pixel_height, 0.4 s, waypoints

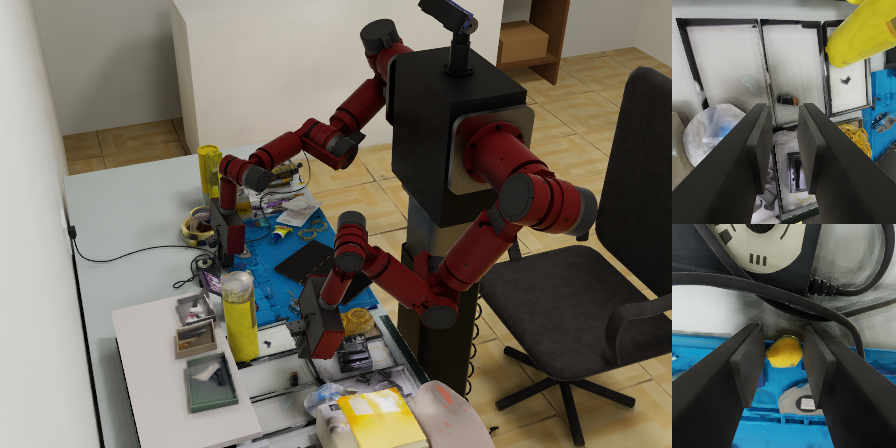R -290 1258 1677, -10 99 -5, -42 0 91, 28. L -65 1152 1228, -33 93 13, -21 -20 96, 18. Camera 1276, 0 56 83, 100 0 0

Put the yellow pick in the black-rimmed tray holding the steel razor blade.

R224250047500500500495 L305348124500500500501
